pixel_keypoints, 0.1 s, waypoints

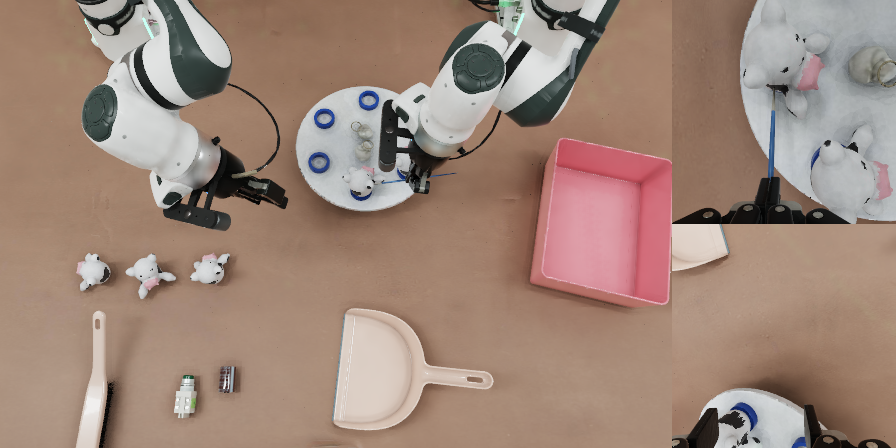R -120 -43 895, 49 28 82, -82 -16 55, 60. L 150 -91 968, -10 32 94, 9 -94 33, 3. Camera 1047, -2 -34 -94

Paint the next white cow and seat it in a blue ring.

R380437513437473519413472503 L605383487588420487587432489
